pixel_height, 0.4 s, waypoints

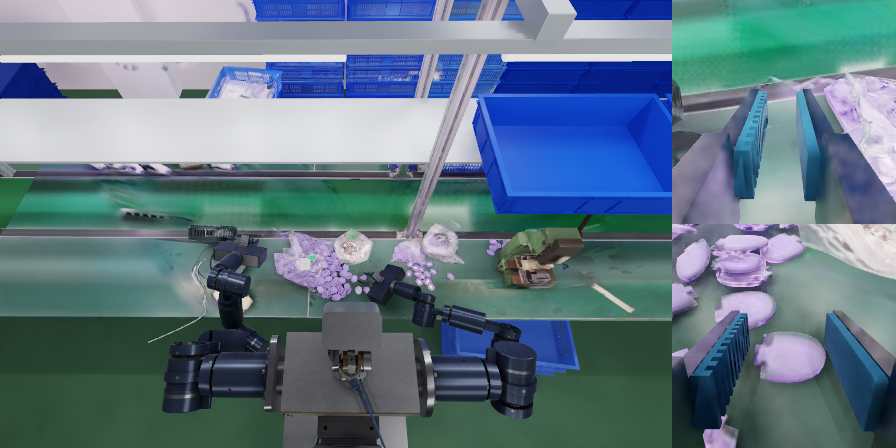R 103 1344 530, -67 57 48, 58 1 81, 35. L -317 1132 591, 14 65 74, 98 -1 -19, 14. Camera 1365, -1 86 51, 100 1 0

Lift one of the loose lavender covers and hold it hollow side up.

R364277016500500500500 L255240237500500500499
